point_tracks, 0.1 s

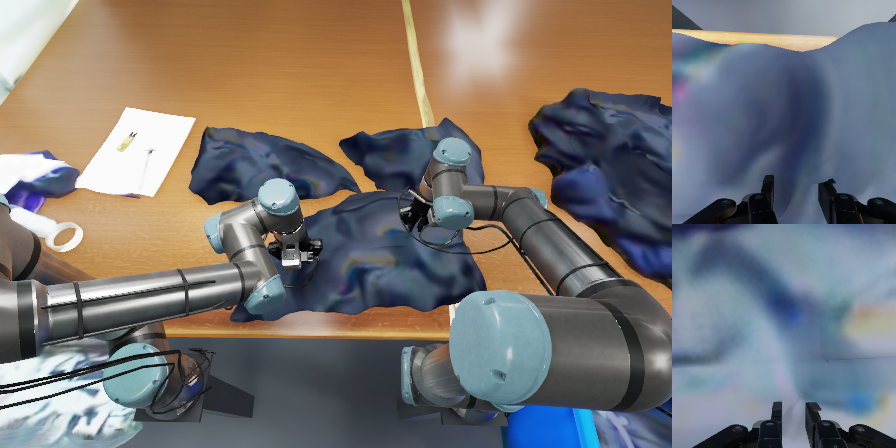R 229 8 1011, -8 53 85, -100 0 -10, 22. L -98 97 955, 5 49 87, -100 7 1, 40. Camera 1004, 1 -51 -86
0: (427.8, 202.7, 0.910)
1: (422.4, 226.7, 1.013)
2: (408.1, 226.7, 1.009)
10: (293.2, 239.4, 0.851)
11: (289.1, 260.2, 0.956)
12: (310.9, 258.6, 0.955)

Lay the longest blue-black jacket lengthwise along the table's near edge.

0: (418.8, 202.6, 0.909)
1: (410.5, 226.6, 1.012)
2: (403.8, 226.6, 1.010)
10: (283.1, 237.1, 0.853)
11: (287.0, 257.6, 0.957)
12: (295.5, 257.1, 0.956)
